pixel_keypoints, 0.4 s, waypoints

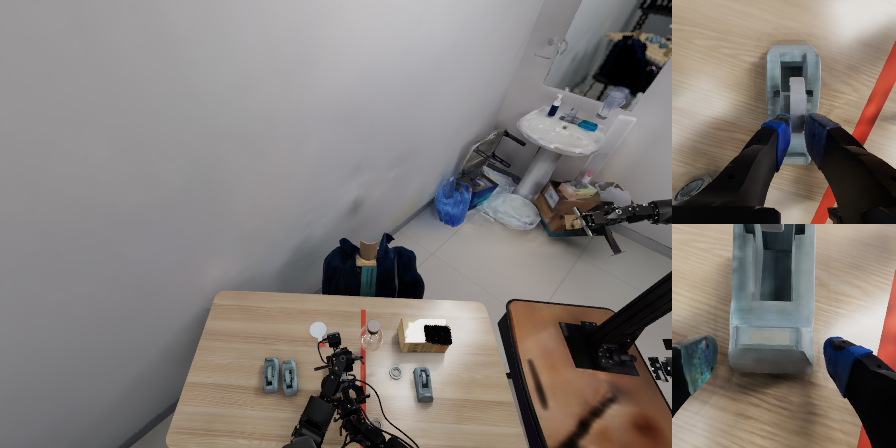R 17 589 1164, -20 -11 97, 96 -20 18, 66. L 6 499 1143, -6 45 89, 97 -18 16, 9. Camera 1278, -1 -69 -73

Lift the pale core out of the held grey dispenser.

R522784480494757470519737480 L504710495505710497500711499
